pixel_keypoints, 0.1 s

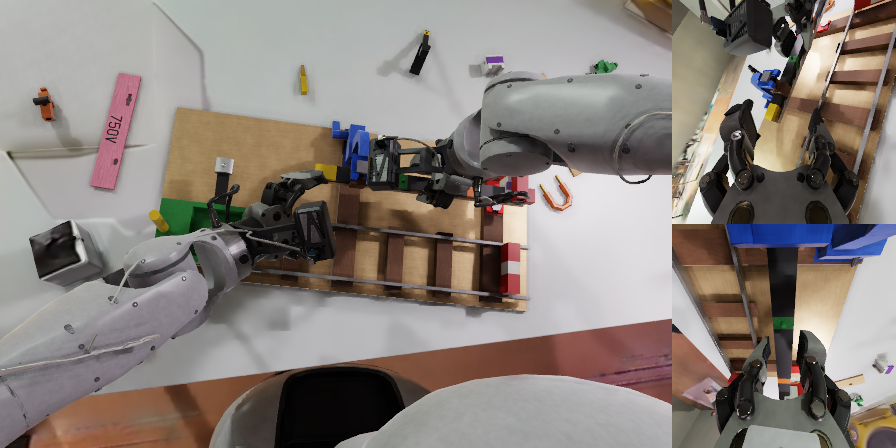R 135 -59 843, -28 22 94, 8 -97 25, 37. L -20 -30 775, 71 -42 56, 23 90 37, 71. Camera 868, 14 -23 -96

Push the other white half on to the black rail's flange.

R627404497588471496589414498 L419523500494509499478425501
